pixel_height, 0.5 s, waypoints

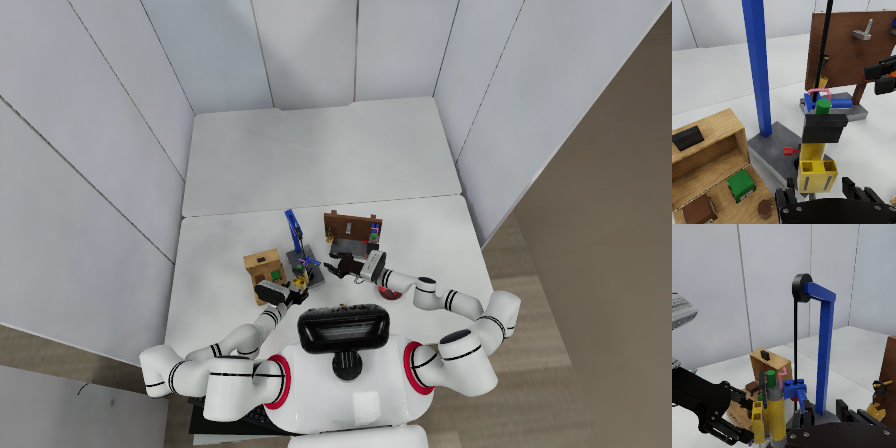R -40 1125 502, -85 31 43, 46 2 89, 32. L -160 1208 436, 28 65 70, 93 0 -37, 59. Camera 1326, -2 87 50, 100 2 0

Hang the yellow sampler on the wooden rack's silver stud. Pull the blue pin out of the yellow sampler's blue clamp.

R327265182504489505501 L296289118500500500501
